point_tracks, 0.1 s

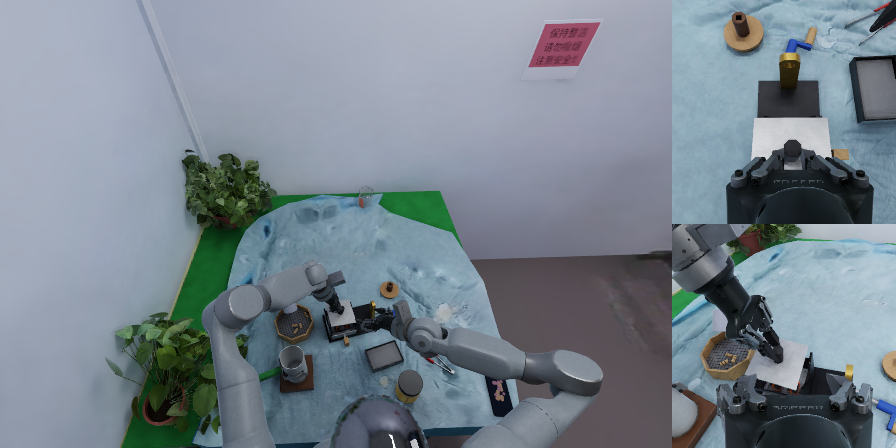R 106 325 1204, -49 3 87, 83 -29 48, 84. L 20 338 1317, 33 56 76, 26 72 -64, 20. Camera 1345, -2 -67 -75
0: (386.1, 322.0, 1.099)
1: (353.8, 320.8, 1.179)
2: (376.6, 308.6, 1.229)
10: (330.5, 298.1, 1.226)
11: (342.4, 314.6, 1.304)
12: (339.7, 305.6, 1.330)

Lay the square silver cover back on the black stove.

0: (386.2, 322.0, 1.099)
1: (353.8, 320.7, 1.179)
2: (376.6, 308.6, 1.228)
10: (330.1, 299.2, 1.231)
11: (341.4, 313.3, 1.316)
12: (340.0, 308.8, 1.329)
